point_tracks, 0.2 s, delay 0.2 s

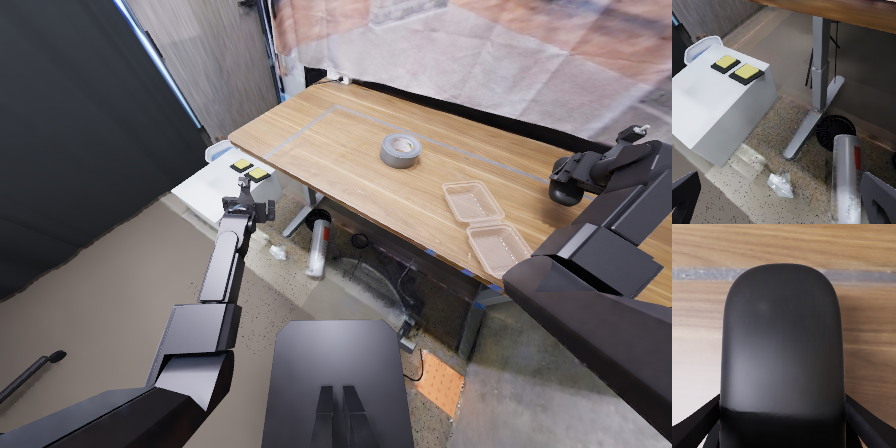R 627 -118 509, 25 -3 97, 86 46 -21, 64. L -271 -74 630, -12 -46 88, 98 6 17, 100. Base. Camera 471, 2 -52 -85
0: (622.4, 169.0, 0.392)
1: (550.9, 174.1, 0.517)
2: (585.4, 187.0, 0.500)
10: (244.1, 217.2, 0.525)
11: (273.7, 203.3, 0.640)
12: (236.1, 200.5, 0.621)
base: (0.000, 0.000, 0.000)

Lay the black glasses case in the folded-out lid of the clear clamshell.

0: (601.5, 172.1, 0.389)
1: (538.9, 175.0, 0.508)
2: (555.6, 180.1, 0.504)
